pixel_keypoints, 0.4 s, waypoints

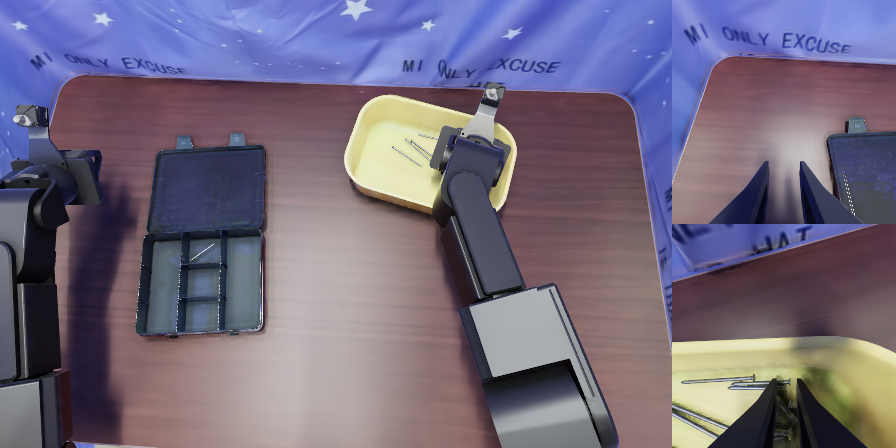R 216 -122 772, 24 -27 93, 93 33 -15, 15. L -368 -99 702, 2 -51 86, 100 -1 -2, 23. Camera 723, -4 -31 -95

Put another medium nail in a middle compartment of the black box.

R631413510618391509641402508 L210455500270400500239401500
